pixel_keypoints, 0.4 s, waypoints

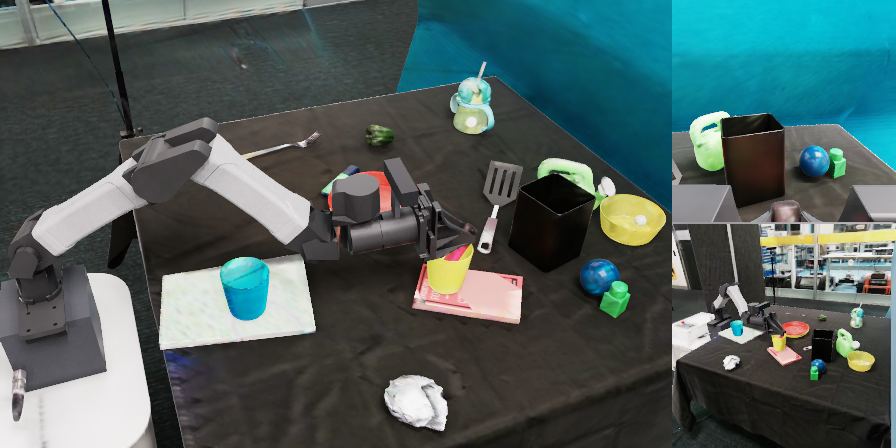R 208 18 1106, 97 -19 14, 23 60 -77, 21. Camera 805, 0 -79 -61

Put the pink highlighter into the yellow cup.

R557539499621501506635534493
